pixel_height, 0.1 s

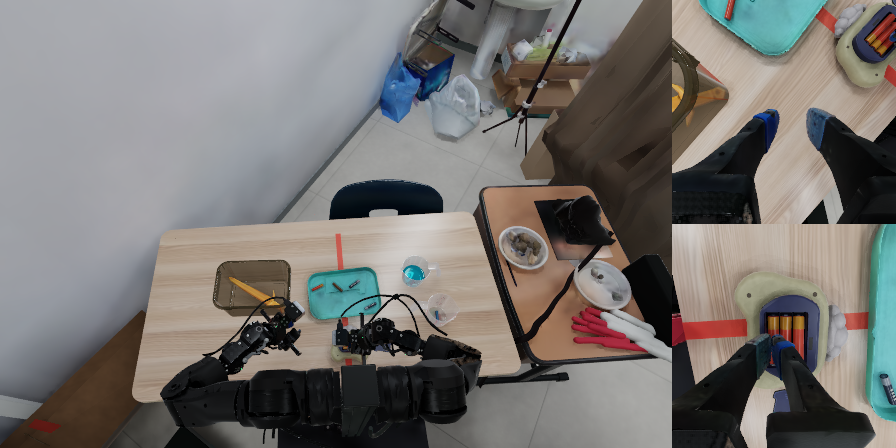R 42 1189 301, -40 91 3, -1 -4 100, 0. L -121 1115 336, 39 85 36, 68 0 -74, 24. Camera 1244, 0 85 53, 100 0 0

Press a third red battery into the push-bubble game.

R351346058500500498500 L295329128500500500501
